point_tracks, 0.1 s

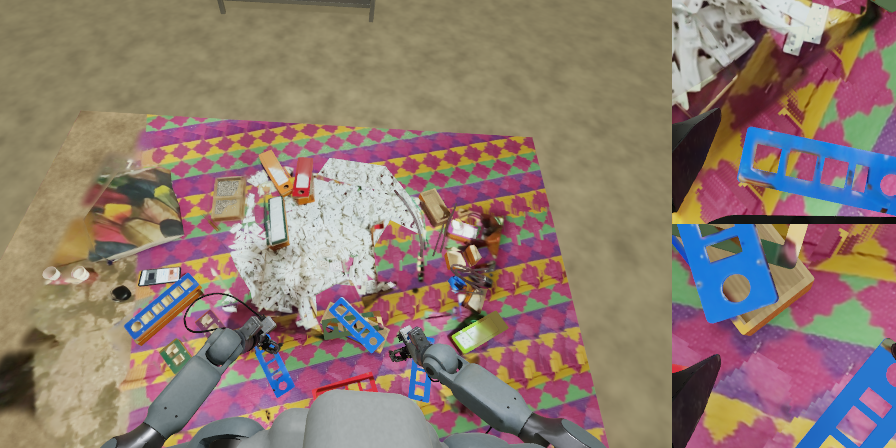R 235 437 1330, -21 15 97, 86 -44 26, 101. L -220 386 1297, 32 15 94, 68 65 -33, 101. Camera 1513, 1 -47 -88
0: (414.2, 349.8, 1.214)
1: (386.6, 352.6, 1.315)
2: (413.7, 335.1, 1.346)
10: (256.7, 337.3, 1.185)
11: (285.2, 345.4, 1.277)
12: (263.7, 319.9, 1.317)

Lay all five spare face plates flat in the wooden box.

0: (405.3, 343.7, 1.234)
1: (380.9, 350.6, 1.333)
2: (406.4, 331.2, 1.365)
10: (262.2, 331.7, 1.195)
11: (288.0, 343.1, 1.286)
12: (268.6, 316.1, 1.329)
